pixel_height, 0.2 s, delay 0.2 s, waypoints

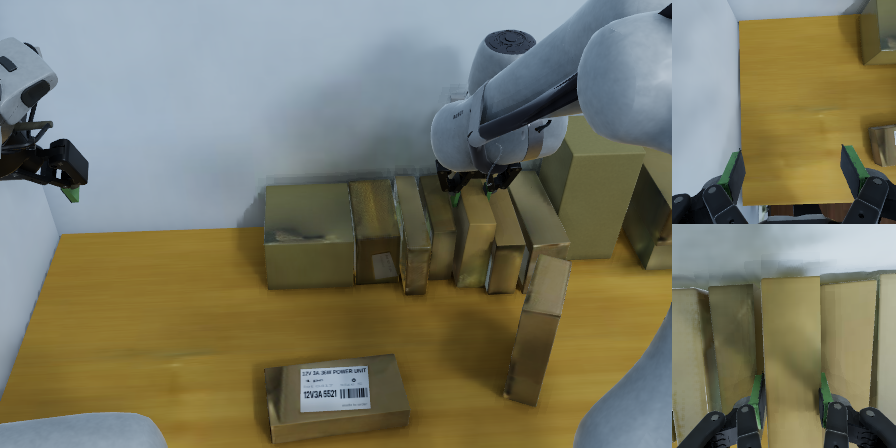R 233 760 979, -1 97 25, 100 0 5, 47. L -352 510 661, -2 89 46, 100 -1 7, 88. Camera 892, 0 64 77, 100 0 0

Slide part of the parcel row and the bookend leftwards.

R447198134501500500460
